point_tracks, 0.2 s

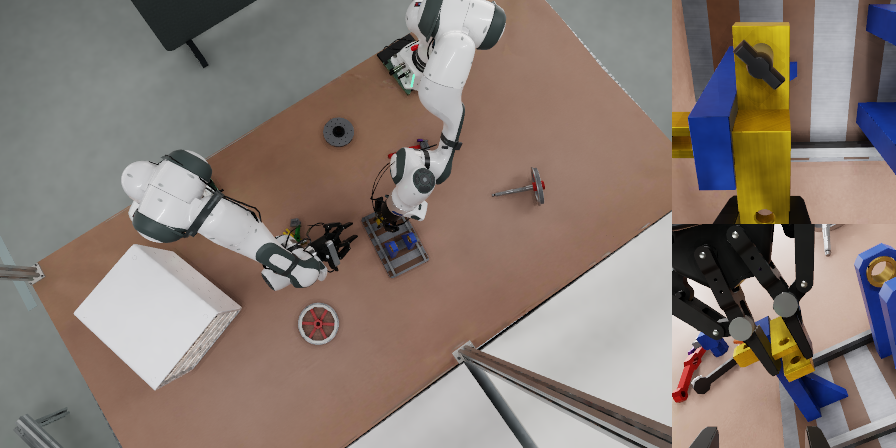R 55 24 1346, 76 -45 46, 34 89 31, 46. L 155 -6 1366, -25 33 91, 44 88 -20, 25. Camera 1466, -1 -18 -98
0: (325.2, 247.0, 1.291)
1: (348.3, 222.3, 1.336)
2: (354.5, 238.8, 1.356)
10: (391.7, 210.0, 1.257)
11: (382.0, 227.7, 1.362)
12: (376.2, 216.8, 1.371)

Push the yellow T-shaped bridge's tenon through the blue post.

0: (325.1, 246.9, 1.291)
1: (348.2, 222.2, 1.336)
2: (354.5, 238.8, 1.356)
10: (391.2, 210.2, 1.258)
11: (380.3, 225.2, 1.366)
12: (377.1, 219.0, 1.371)
